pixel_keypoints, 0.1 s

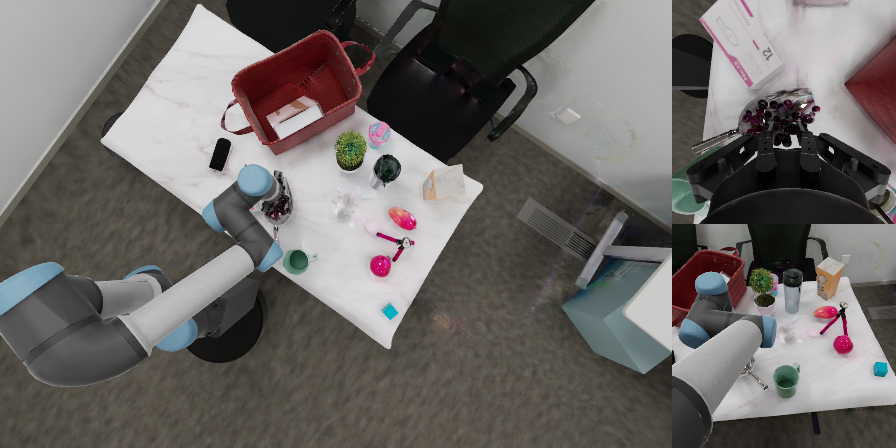R -196 -96 1046, 0 4 100, 31 -95 4, 33. Camera 1154, 1 -4 -100

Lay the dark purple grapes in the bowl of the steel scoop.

R435451531441463528443454527
